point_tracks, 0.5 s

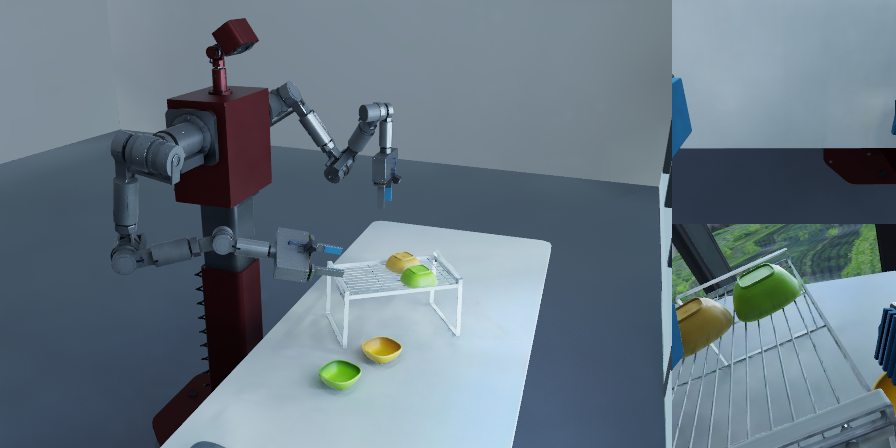R 4 97 1767, 97 16 20, 4 67 -74, 74. L 161 -77 2244, 1 94 34, -35 32 -88, 74. Camera 939, 0 -94 -34
0: (292.4, 254.5, 1.743)
1: (336.9, 248.7, 1.802)
2: (338.5, 274.4, 1.732)
10: (385.4, 165.5, 2.204)
11: (380.5, 205.0, 2.203)
12: (388.7, 196.8, 2.286)

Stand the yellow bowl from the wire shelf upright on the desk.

0: (330.6, 231.2, 1.835)
1: (361.2, 223.6, 1.928)
2: (374.5, 244.7, 1.863)
10: (384.9, 166.0, 2.203)
11: (380.0, 205.4, 2.202)
12: (388.3, 197.2, 2.285)
